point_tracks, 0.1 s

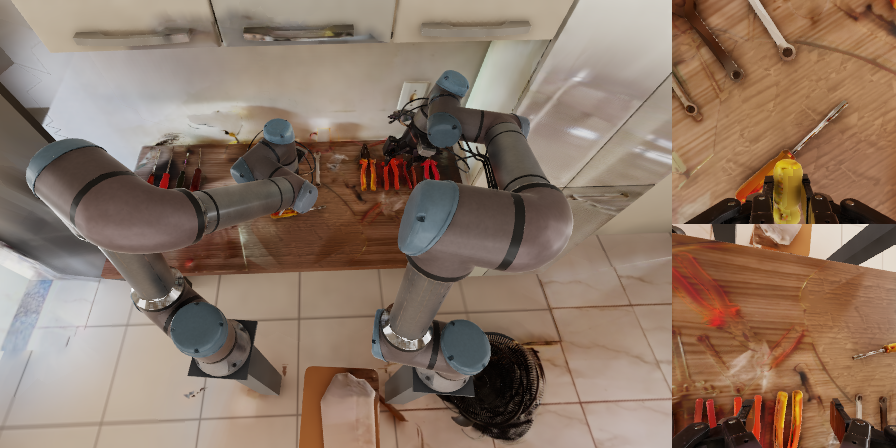R 189 -185 1095, -31 50 81, -95 -13 -29, 70. L -148 -80 1156, -1 51 86, 85 46 -27, 25. Camera 1047, 0 -51 -86
0: (415.8, 137.8, 0.998)
1: (409.5, 167.3, 1.107)
2: (383.6, 162.2, 1.082)
10: (287.1, 176.9, 1.053)
11: (296.7, 202.8, 1.150)
12: (285.6, 196.8, 1.162)

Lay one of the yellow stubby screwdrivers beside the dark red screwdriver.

0: (415.8, 137.8, 0.998)
1: (409.4, 167.3, 1.107)
2: (383.7, 162.1, 1.082)
10: (259.8, 157.3, 1.039)
11: (267.7, 184.3, 1.138)
12: (265.1, 180.0, 1.147)
